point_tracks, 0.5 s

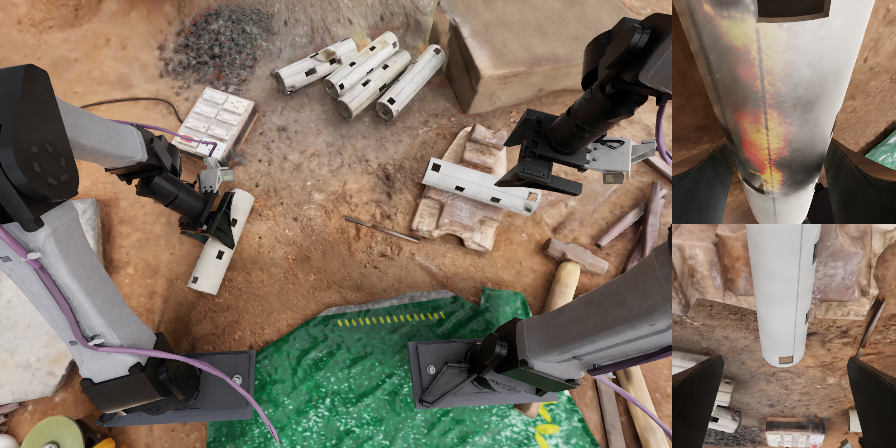R 320 -112 545, 3 32 95, -35 89 -30, 87. L -255 38 658, 47 46 75, 85 1 -53, 59. Camera 661, 1 -36 -93
0: (553.0, 120.4, 0.432)
1: (514.4, 139.7, 0.561)
2: (504.3, 187.8, 0.529)
10: (174.1, 215.2, 0.568)
11: (233.4, 242.0, 0.637)
12: (210.6, 240.4, 0.679)

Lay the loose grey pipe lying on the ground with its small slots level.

0: (552.9, 120.3, 0.432)
1: (514.4, 139.6, 0.561)
2: (504.2, 187.8, 0.529)
10: (172.1, 211.8, 0.549)
11: (225.5, 240.0, 0.632)
12: (213.2, 239.3, 0.651)
